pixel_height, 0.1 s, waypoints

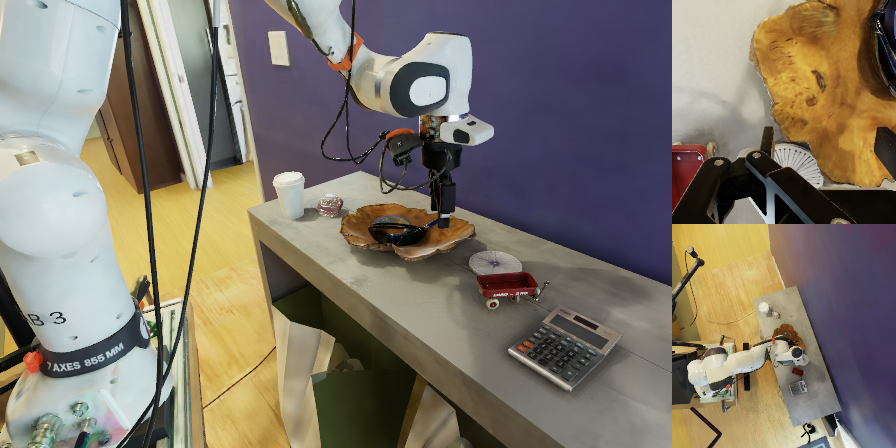R 179 390 755, 0 100 -1, 3 1 100, 76. Camera 501, -4 45 89, 100 9 0

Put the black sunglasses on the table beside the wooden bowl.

R416207118500500500499
